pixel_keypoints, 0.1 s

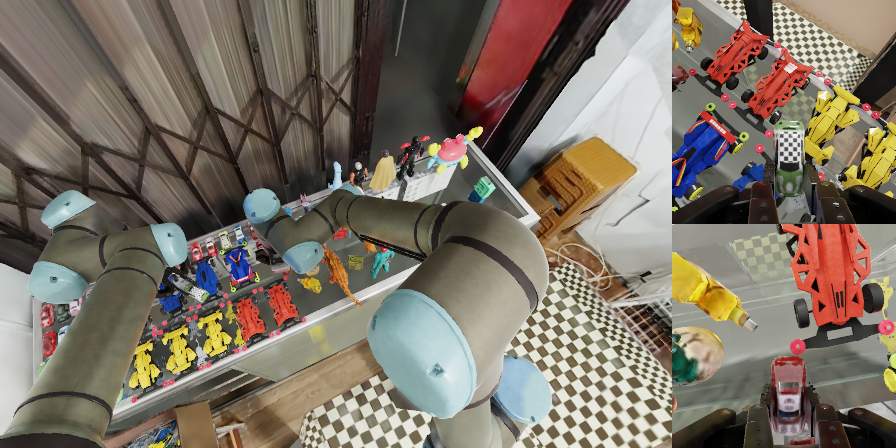R -151 111 938, 1 49 87, -97 22 -11, 28. L -369 155 789, 36 59 72, -43 79 -44, 26. Camera 897, 0 -48 -88

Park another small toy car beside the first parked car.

R441521463451548466444550469 L314557500349599507355589493
